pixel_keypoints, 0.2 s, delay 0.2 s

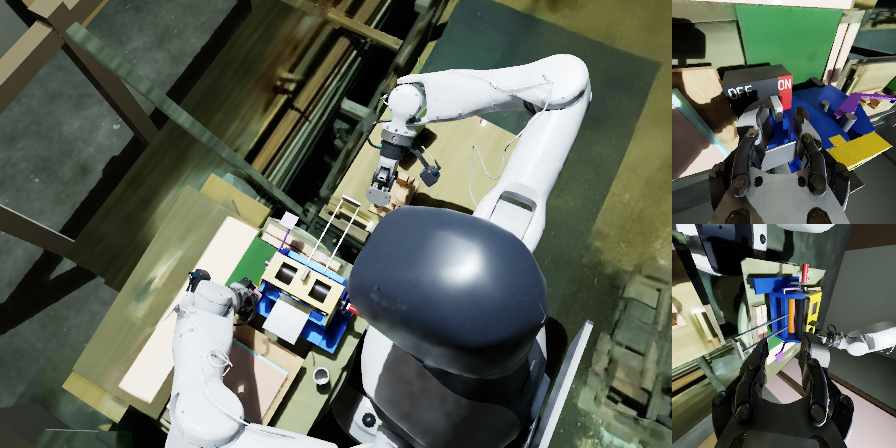R 107 -59 1125, -21 90 38, -30 31 -90, 43. L -232 182 1204, 16 1 99, 44 -89 -7, 27. Camera 1337, 0 -31 -95

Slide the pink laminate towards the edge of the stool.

R555395500545458503540470497 L373636480393611483383627482
